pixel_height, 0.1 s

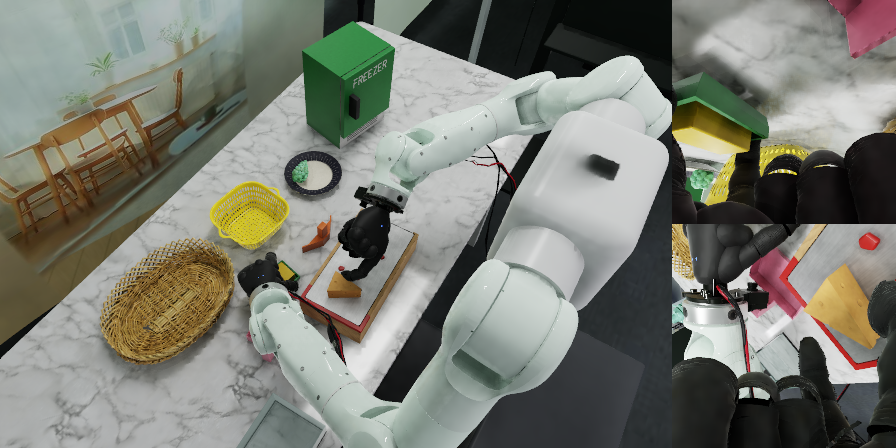R 25 942 563, -24 97 -4, 40 14 91, 49, tips -8 -113 203, -5 -174 194, -10 -130 105, 7 -131 92, 23 -123 99. L -130 1068 586, 34 88 34, -71 0 71, 59, tips -43 105 208, -44 184 193, -21 130 100, -12 126 86, 11 123 92. Camera 1079, 0 82 57, 100 0 0

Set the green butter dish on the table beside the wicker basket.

R347265137501497501503t500500500i500500500 L280281006500500500486t499501500i500500500
